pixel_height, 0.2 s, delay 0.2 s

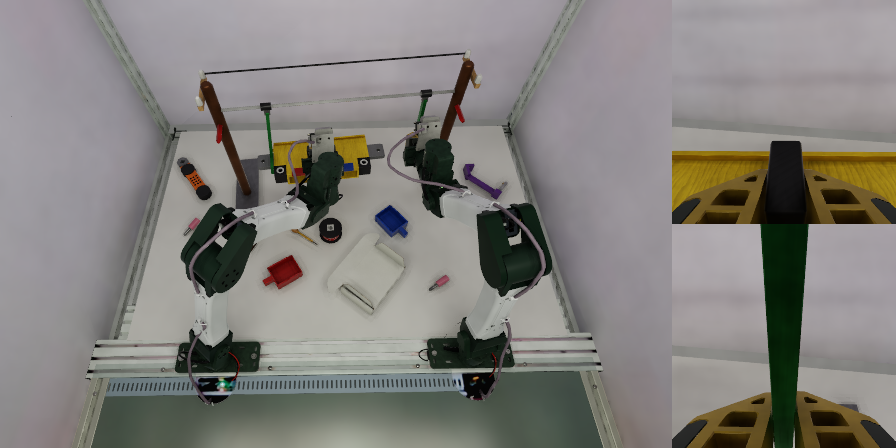R 204 753 698, -11 19 98, 99 0 11, 8. L -50 746 660, -11 17 98, 99 0 11, 16. Camera 950, -1 87 50, 100 1 0

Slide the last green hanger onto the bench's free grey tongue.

R404137199500501501492 L321146204500500500484
